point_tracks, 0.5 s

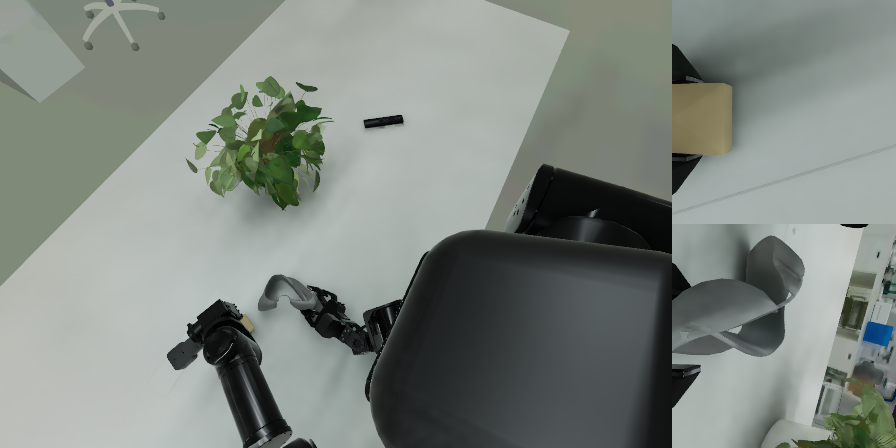R -85 206 916, -72 -44 53, 56 -83 7, 44. L -275 298 898, 0 39 92, -66 -69 29, 48. Camera 954, 0 -39 -92
0: (336.9, 321.3, 0.853)
1: (300.2, 305.3, 0.914)
2: (312.7, 286.6, 0.918)
10: (224.6, 325.9, 0.788)
11: (231.5, 320.5, 0.908)
12: (245.2, 339.5, 0.888)

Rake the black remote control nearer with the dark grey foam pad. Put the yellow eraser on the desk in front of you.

0: (340.0, 316.3, 0.826)
1: (307.0, 293.3, 0.890)
2: (311.2, 287.3, 0.891)
10: (222.8, 326.6, 0.749)
11: (235.1, 327.4, 0.863)
12: (239.8, 334.0, 0.857)
